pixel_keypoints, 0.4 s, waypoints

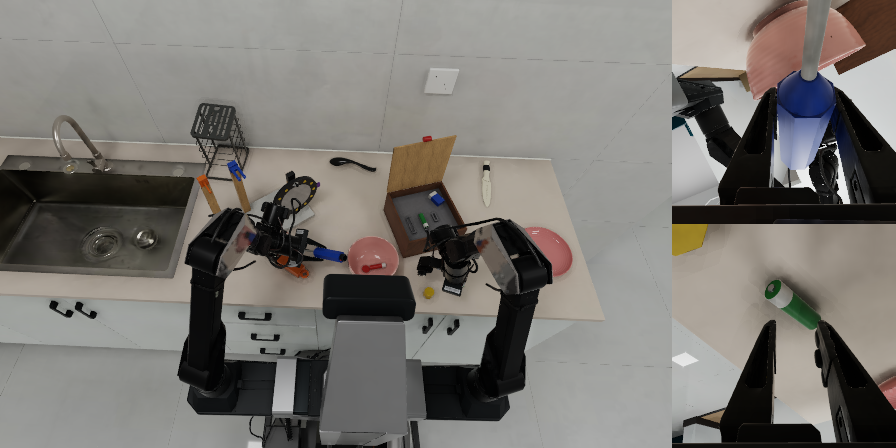R 345 170 1091, 26 44 86, 38 -87 33, 23. L -44 81 1072, 83 24 50, 21 -97 10, 29. Camera 1051, 2 -53 -85

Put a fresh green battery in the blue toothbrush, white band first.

R629565500621597502621579503 L446530500485537499484548501
